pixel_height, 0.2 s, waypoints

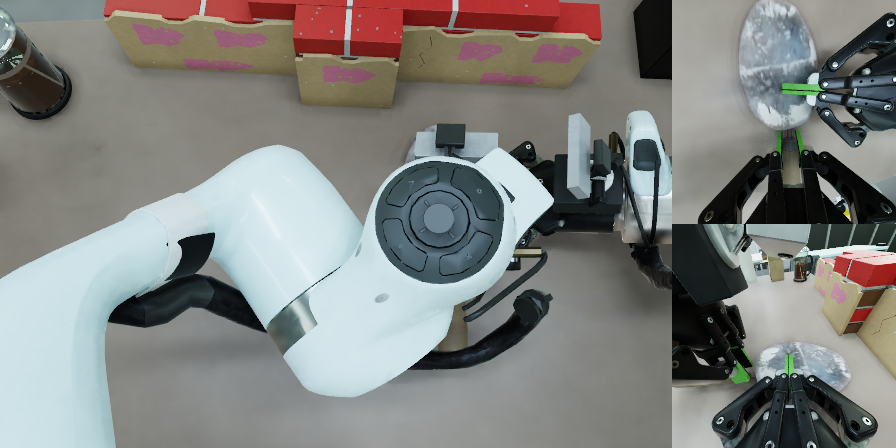R 135 611 202, -92 37 14, 15 1 99, 0. L 123 615 124, 20 97 12, 98 -20 -5, 23. Camera 650, -1 96 27, 100 1 0

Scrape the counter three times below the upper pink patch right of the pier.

R459192031499499498501 L448250035500500501477
